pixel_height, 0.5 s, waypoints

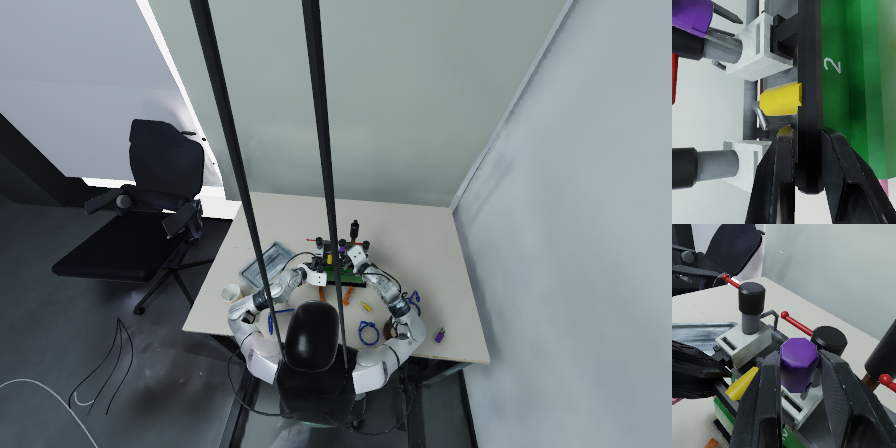R 43 764 501, -59 18 78, 77 -17 62, 20. L -30 841 491, 62 45 64, -5 84 -54, 14. Camera 1026, 2 77 63, 100 -2 0

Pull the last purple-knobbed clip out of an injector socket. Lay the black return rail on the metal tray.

R343251265500500500480 L323264185500500500486
